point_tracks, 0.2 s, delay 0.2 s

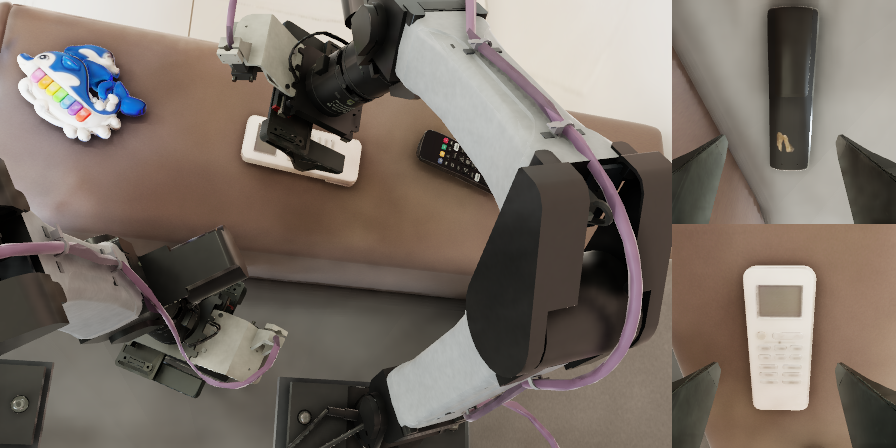R -36 -110 705, -62 17 76, 14 -94 32, 86. L -193 129 744, 15 42 90, -37 86 -35, 81. Camera 868, 27 -27 -92
0: (374.2, 95.1, 0.613)
1: (297.3, 171.0, 0.688)
2: (311.7, 89.7, 0.722)
10: (135.1, 299.3, 0.636)
11: (159.2, 368.5, 0.726)
12: (196.8, 292.4, 0.761)

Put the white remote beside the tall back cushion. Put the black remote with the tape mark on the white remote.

0: (375.2, 95.2, 0.611)
1: (297.7, 170.7, 0.686)
2: (312.3, 88.6, 0.720)
10: (133.2, 305.7, 0.649)
11: (156.7, 373.1, 0.739)
12: (193.4, 298.7, 0.774)
